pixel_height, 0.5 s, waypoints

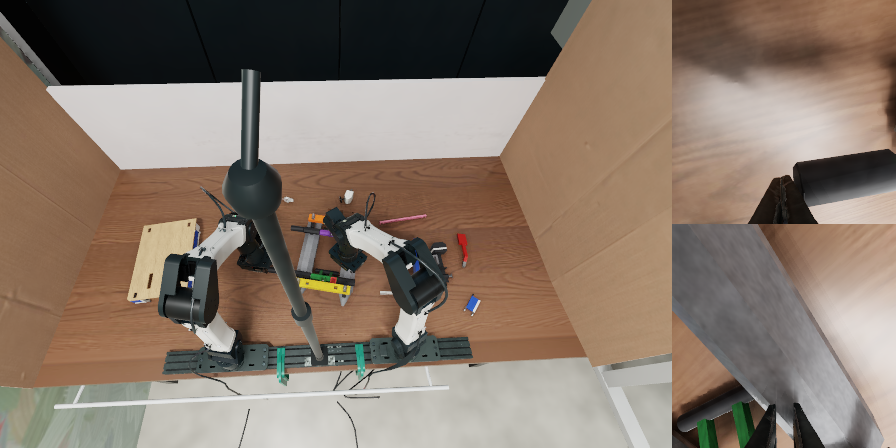R 38 946 410, -2 100 -1, 76 1 -66, 9. L -222 943 394, 18 98 -10, 96 -20 -18, 2. Camera 1010, 0 86 52, 100 0 0

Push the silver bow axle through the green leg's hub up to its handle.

R350271049495500494499 L272270071502499499499
